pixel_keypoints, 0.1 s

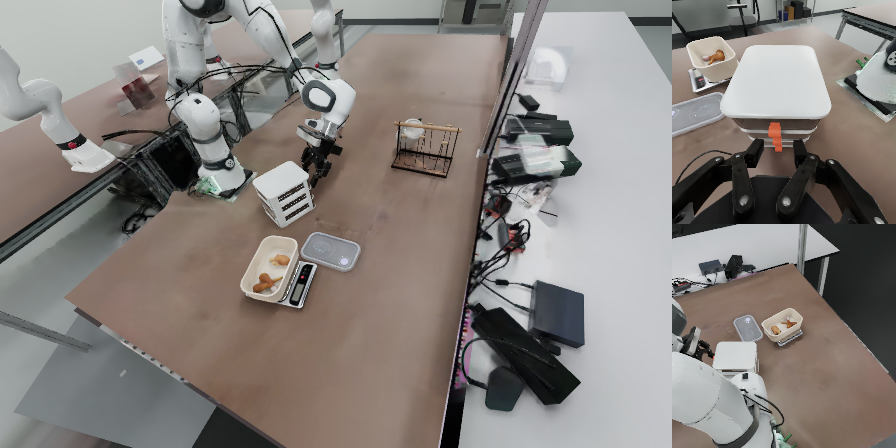R -110 -166 1031, -42 83 37, -62 -56 55, 48. Camera 744, -10 -64 -76

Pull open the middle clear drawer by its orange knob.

R484393500474438511470433490
